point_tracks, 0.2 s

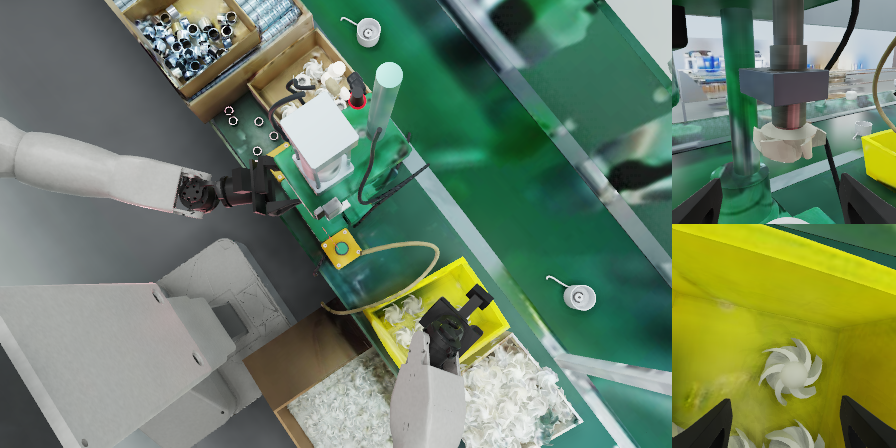R 255 200 1029, 40 -5 91, 70 66 -27, 60. L -68 -80 946, 98 -10 -16, 9 99 -10, 66. Camera 1117, -1 -11 -99
0: (445.5, 333.5, 0.919)
1: (442.4, 305.6, 1.040)
2: (471.4, 332.6, 1.018)
10: (242.0, 190.0, 0.966)
11: (302.7, 204.6, 0.942)
12: (299.0, 161.2, 0.951)

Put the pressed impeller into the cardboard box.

0: (451.8, 331.5, 0.932)
1: (448.3, 302.9, 1.052)
2: (472.3, 334.4, 1.035)
10: (257.8, 187.5, 0.958)
11: (319.3, 202.6, 0.934)
12: (315.7, 158.7, 0.943)
